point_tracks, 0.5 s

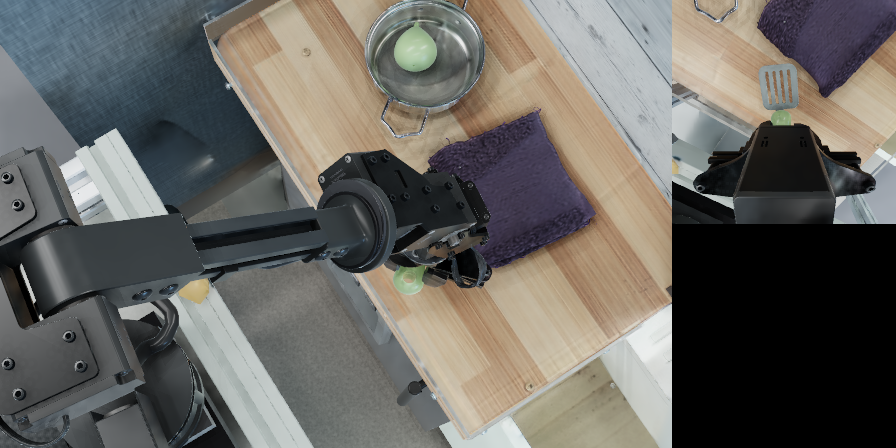R 59 29 724, 1 25 97, 91 40 -11, 21. Camera 770, 0 -24 -97
0: (430.1, 222.4, 0.608)
1: (390.5, 252.1, 0.726)
2: (441.7, 274.4, 0.722)

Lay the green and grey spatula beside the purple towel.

0: (487.2, 308.3, 0.603)
1: (450.3, 327.8, 0.721)
2: (473.3, 342.9, 0.718)
